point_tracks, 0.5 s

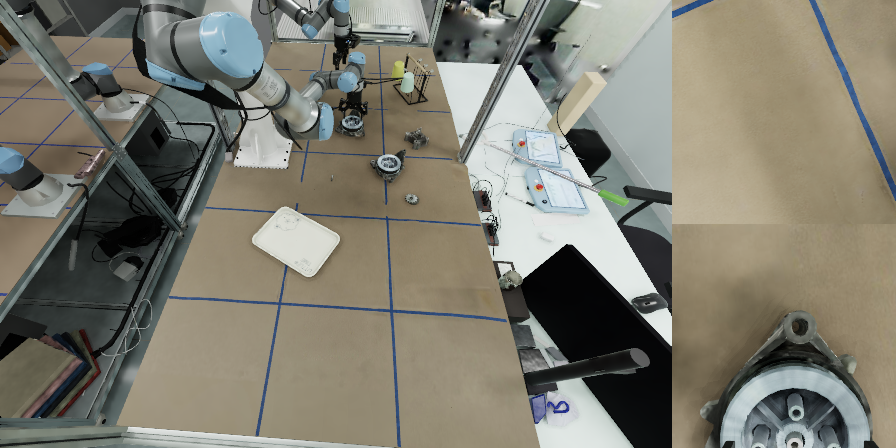R 89 -555 1518, -1 57 82, 97 19 -13, 88. L 27 -886 1622, -1 57 82, -45 73 -51, 87. Camera 1004, 1 -57 -82
0: (354.1, 98.3, 1.419)
1: (342.9, 117.9, 1.525)
2: (362.9, 120.9, 1.511)
10: (341.2, 44.8, 1.524)
11: (336.5, 72.1, 1.595)
12: (344.9, 63.5, 1.650)

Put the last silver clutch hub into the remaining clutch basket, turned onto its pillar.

0: (355.1, 79.8, 1.342)
1: (343.2, 101.7, 1.448)
2: (364.2, 104.7, 1.434)
10: (341.2, 44.8, 1.524)
11: (336.5, 72.1, 1.595)
12: (344.9, 63.4, 1.650)
